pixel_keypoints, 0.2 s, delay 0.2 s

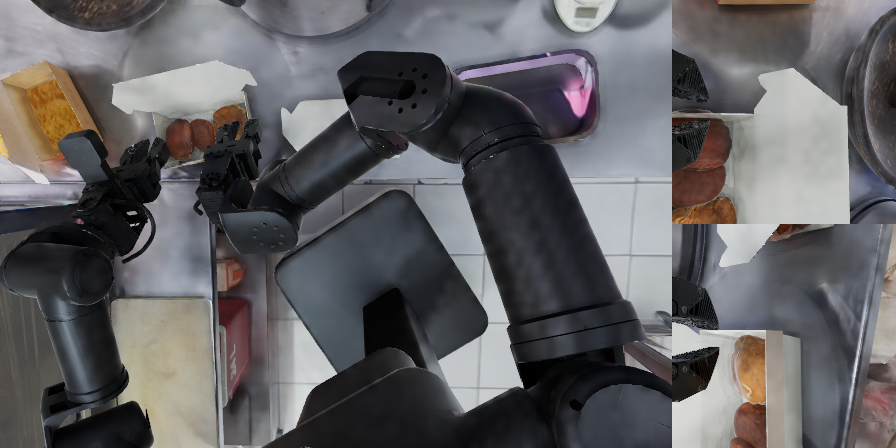R -183 -196 781, -6 -66 75, -98 17 7, 18. L -364 -160 799, -7 -66 75, 98 -18 -7, 18. Camera 875, -5 12 -99

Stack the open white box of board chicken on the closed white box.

R402398526420347523398353524 L304428522332375519311380519
